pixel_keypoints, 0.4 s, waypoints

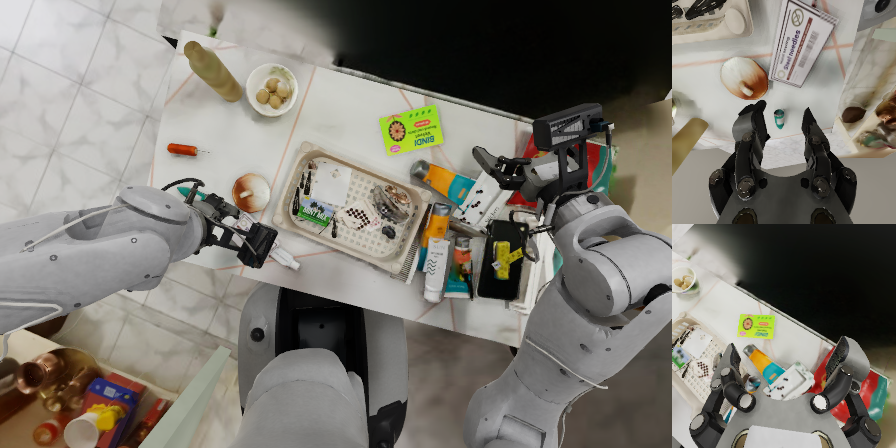R 274 -139 522, -26 -81 53, 95 -31 -1, 121. L -218 -3 620, 0 -7 100, -43 90 7, 45. Camera 705, 0 7 -100

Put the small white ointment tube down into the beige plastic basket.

L420566545426570536444524537
